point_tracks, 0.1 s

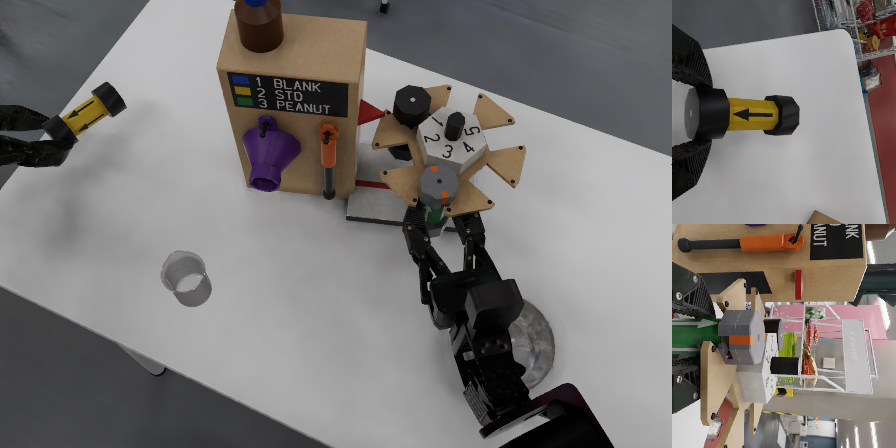R 123 -33 809, -19 -86 47, 98 -18 7, 32. L -400 -129 917, 50 -15 86, 71 64 -30, 46. Camera 826, 0 -44 -90
0: (459.1, 283.5, 0.753)
1: (412.8, 201.9, 0.808)
2: (452.2, 194.7, 0.811)
10: (-21.2, 137.8, 0.814)
11: (73.3, 148.9, 0.907)
12: (46.8, 121.7, 0.927)

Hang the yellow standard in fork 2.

0: (486.5, 281.5, 0.753)
1: (436.3, 201.9, 0.806)
2: (465.7, 194.2, 0.810)
10: (-22.1, 136.6, 0.813)
11: (70.1, 145.0, 0.908)
12: (48.4, 122.8, 0.924)
